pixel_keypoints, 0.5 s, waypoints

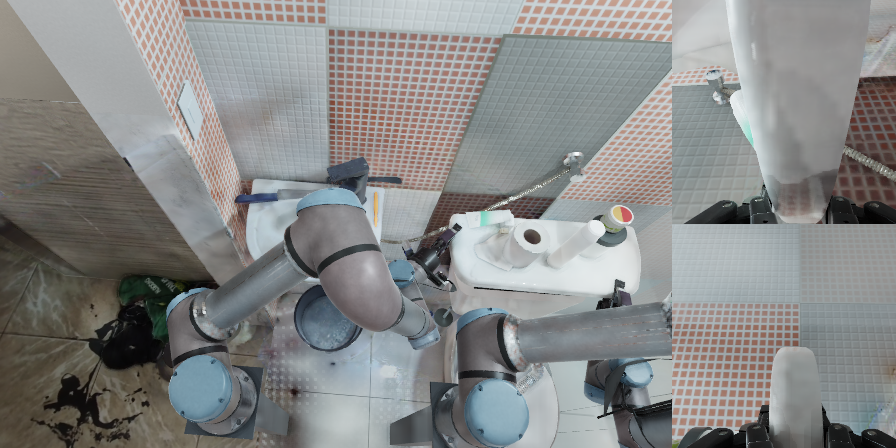R 781 176 1114, 40 -81 42, 1 46 89, 37. L 361 21 1204, 72 -64 29, 2 43 90, 37. Camera 1069, 0 -49 -87

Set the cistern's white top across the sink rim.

R768610325775539347771545321 L559496336588455329590449354
